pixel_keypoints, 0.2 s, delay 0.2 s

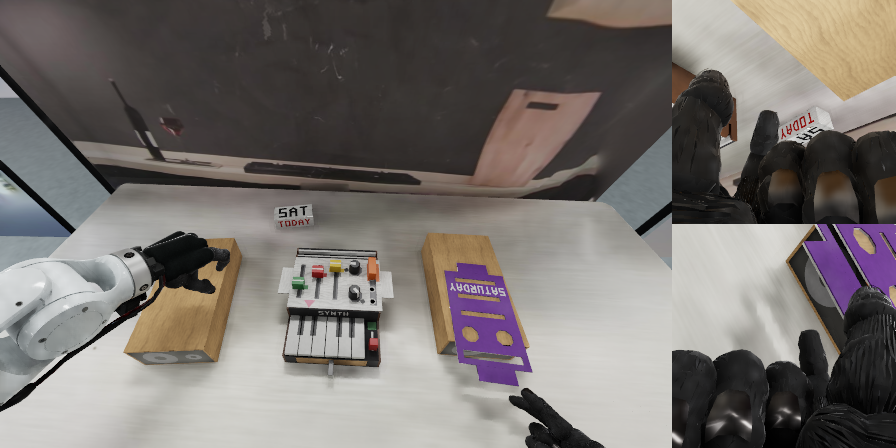R 298 285 452, -29 -70 65, -3 -67 -74, 31, tips -7 -121 184, -11 -168 184, -4 -125 121, 9 -128 111, 20 -126 100. L -237 104 539, 43 63 65, 9 -74 66, 32, tips 0 120 187, -4 168 185, 1 124 124, 13 124 111, 23 124 101. Camera 613, -1 -67 -74

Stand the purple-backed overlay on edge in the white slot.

R736877523670755514683746524t501500500i500501500r500500500 L328526500385561504373600496t500500500i500500500
